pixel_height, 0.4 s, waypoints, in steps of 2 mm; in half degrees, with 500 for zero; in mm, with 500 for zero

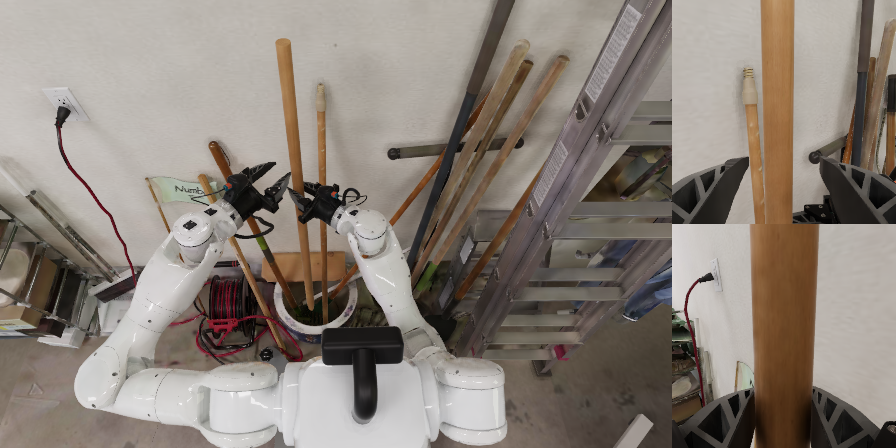R -108 894 668, -79 7 62, 62 7 78, 25. L -136 763 620, 62 7 78, 78 -6 -62, 52. Camera 1937, 0 85 53, 100 0 0

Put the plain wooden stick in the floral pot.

R295189523501500501475 L298155585500500500501
